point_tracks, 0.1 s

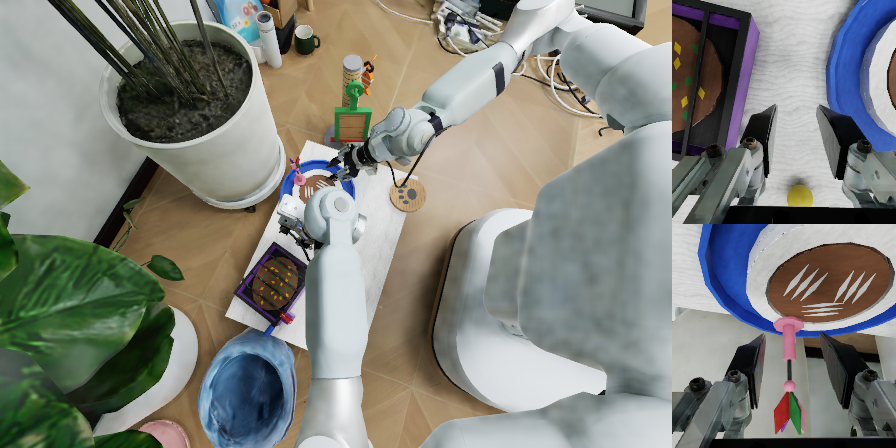R -23 -152 833, -65 17 74, -8 96 -28, 40. L -89 31 769, -28 15 95, 38 -89 25, 29. Camera 1068, 0 -29 -96
0: (356.6, 159.2, 0.744)
1: (329.1, 163.9, 0.842)
2: (327.4, 182.2, 0.825)
10: (312.2, 229.5, 0.655)
11: (307.2, 227.3, 0.775)
12: (299.8, 243.4, 0.763)

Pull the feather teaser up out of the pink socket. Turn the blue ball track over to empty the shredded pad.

0: (350.2, 158.3, 0.742)
1: (322.9, 162.8, 0.839)
2: (321.1, 181.2, 0.822)
10: (311.4, 223.9, 0.667)
11: (307.8, 223.4, 0.788)
12: (300.9, 239.7, 0.775)
